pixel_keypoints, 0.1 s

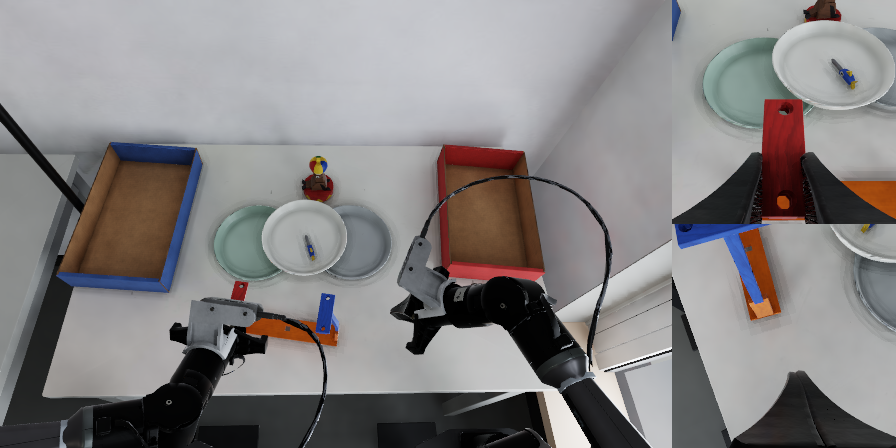R 105 148 704, -54 28 79, 40 -74 54, 0. L -168 145 703, 10 -40 91, 99 13 -6, 24. Camera 850, 3 -48 -87

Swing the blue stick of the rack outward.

R616618499560640499563625499 L371707500404633501393629499
